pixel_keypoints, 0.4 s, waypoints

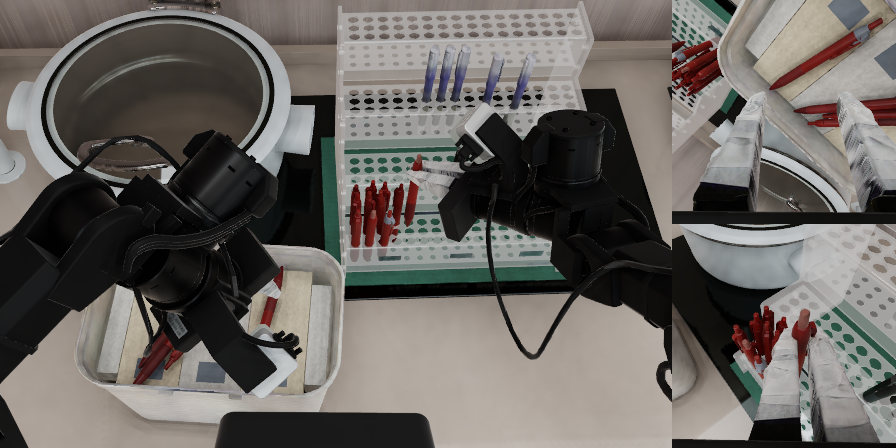R 90 -58 798, -74 -29 60, 61 -67 42, 9. L -78 78 675, 31 32 90, -76 65 3, 45. Camera 854, 2 -52 -86

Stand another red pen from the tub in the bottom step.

R680466500576430502587412498 L365632490373673505445662494
